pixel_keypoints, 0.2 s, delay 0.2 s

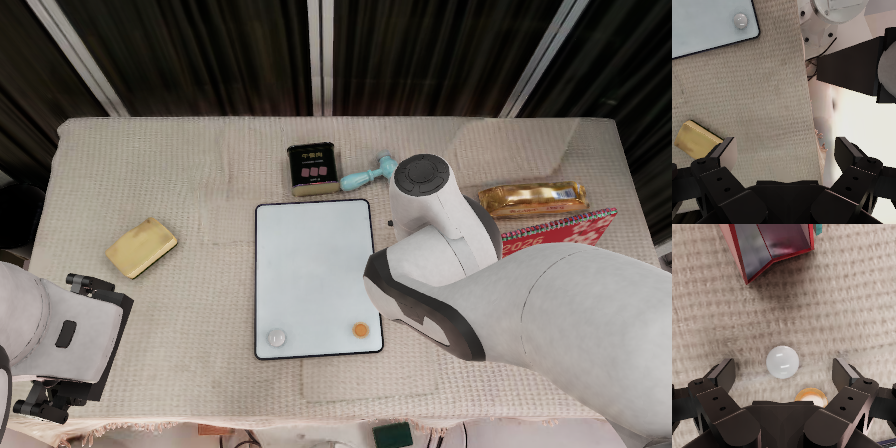R 163 72 879, 17 41 89, -17 91 -38, 85. L -277 151 544, -3 39 92, -16 90 -39, 85. Camera 847, 3 -39 -92

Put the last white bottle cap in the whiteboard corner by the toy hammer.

R588519494590518495586596494 L207667500246765500279628500
